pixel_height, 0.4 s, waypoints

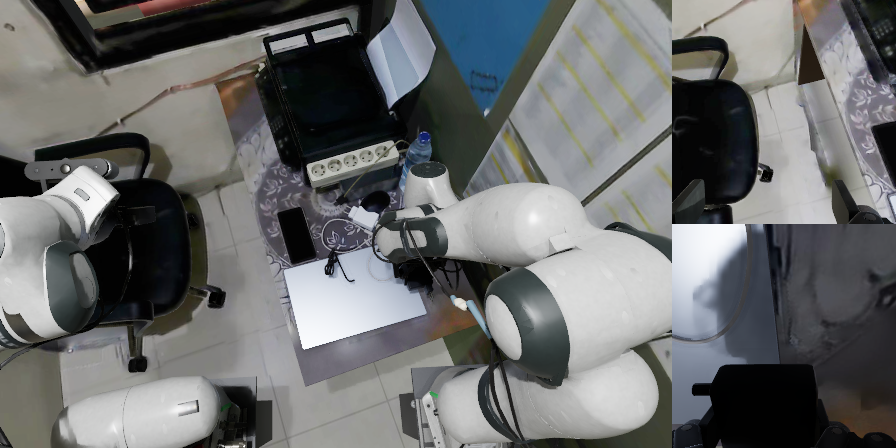R 207 1063 286, 8 92 -37, 97 1 23, 65. L -392 735 320, -3 88 48, 100 0 6, 89. Camera 1135, 0 93 38, 100 0 0

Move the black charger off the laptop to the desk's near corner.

R451287062504498500460
